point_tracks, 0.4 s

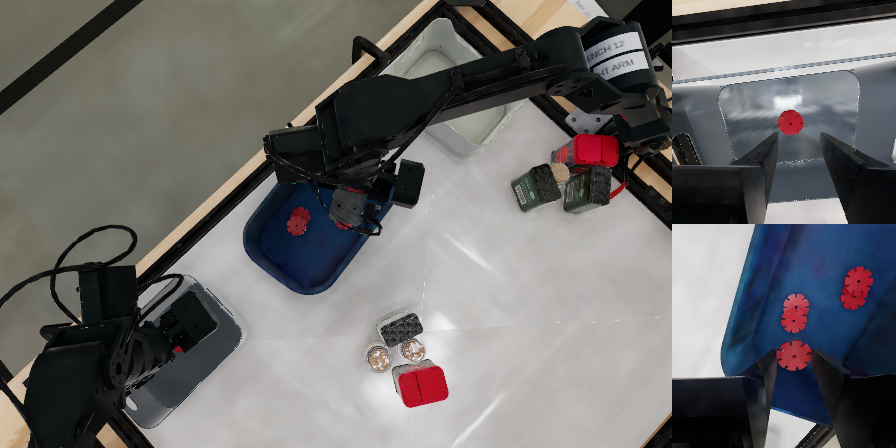R 30 -57 705, 0 23 97, -97 -24 6, 30. L -240 174 677, 1 12 99, 79 -61 7, 37. Camera 755, -1 -15 -99
0: (359.2, 157.9, 0.588)
1: (371.4, 190.6, 0.703)
2: (339.7, 183.0, 0.706)
10: (136.8, 355.6, 0.558)
11: (188.3, 330.4, 0.679)
12: (156.5, 354.6, 0.675)

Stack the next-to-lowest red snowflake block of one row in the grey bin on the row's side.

0: (384.0, 126.7, 0.558)
1: (388.9, 165.7, 0.674)
2: (363.3, 157.1, 0.677)
10: (148.7, 336.1, 0.520)
11: (203.3, 313.2, 0.640)
12: (166.9, 330.8, 0.639)
